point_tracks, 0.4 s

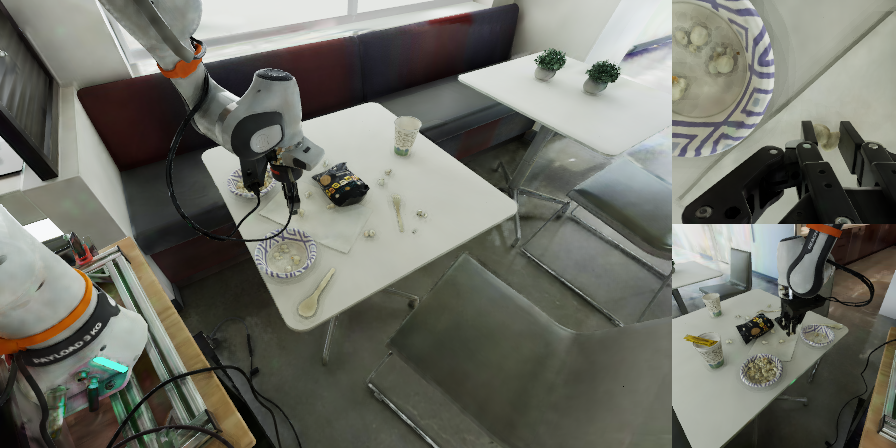R -117 -44 808, -1 66 75, -30 -72 63, 24. Camera 646, 1 -66 -75
0: (287.3, 171.8, 0.718)
1: (293.9, 213.1, 0.794)
2: (290.5, 202.0, 0.822)

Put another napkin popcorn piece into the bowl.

0: (286.1, 188.7, 0.673)
1: (294.0, 230.3, 0.750)
2: (289.1, 218.3, 0.777)
